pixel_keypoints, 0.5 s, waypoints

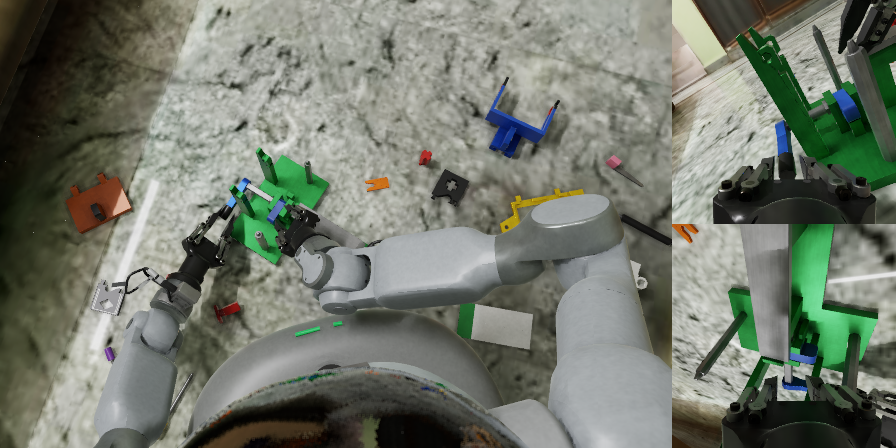R -107 -20 1186, -39 -37 85, -52 85 13, 31. L -227 -21 1251, 35 -76 54, 74 58 34, 27. Camera 1261, 0 -24 -97

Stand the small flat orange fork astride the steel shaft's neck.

R467519493454471496441499494 L354574484390512484373495486
